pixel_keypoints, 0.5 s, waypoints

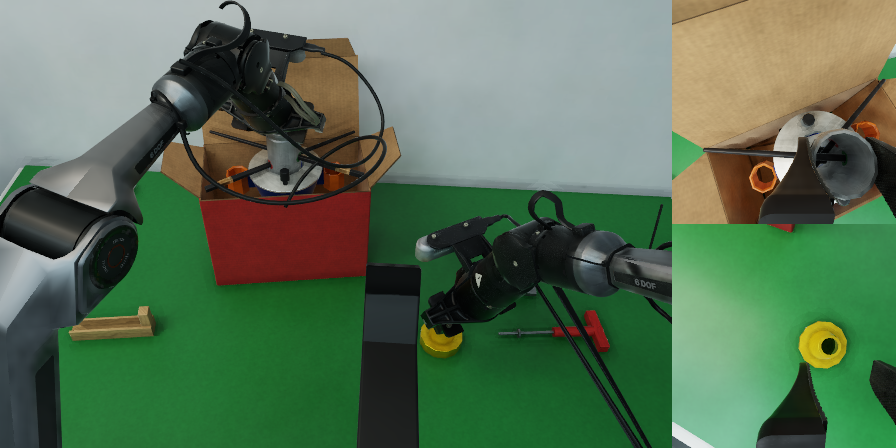R 159 119 813, -18 41 89, 89 -33 33, 51. L -71 -129 850, 18 18 97, 95 24 -22, 46. Camera 752, 0 -71 -70

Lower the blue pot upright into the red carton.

R657591500597652499644620501 L420315506455358512441354501
